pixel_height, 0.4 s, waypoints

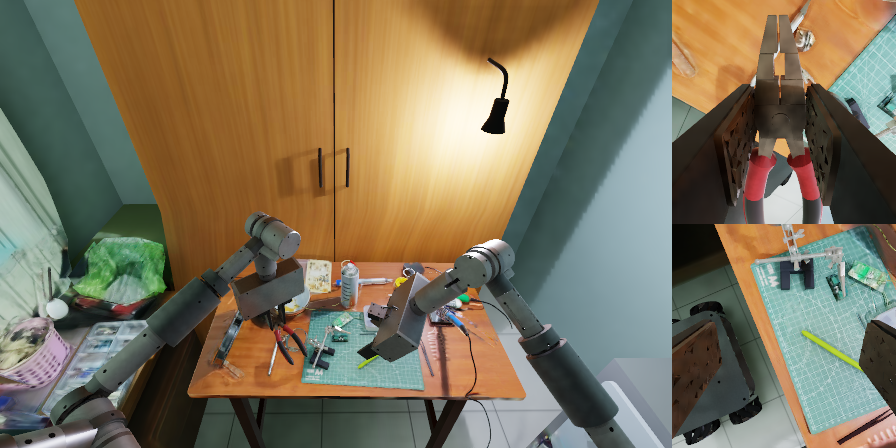R 76 606 394, -43 88 19, 40 -1 92, 73. L -148 666 477, 0 100 0, 83 0 56, 24. Base. Camera 808, 0 61 79, 100 0 0

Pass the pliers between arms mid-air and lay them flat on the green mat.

R349339191500499500495 L290329146500456500476 B500500500
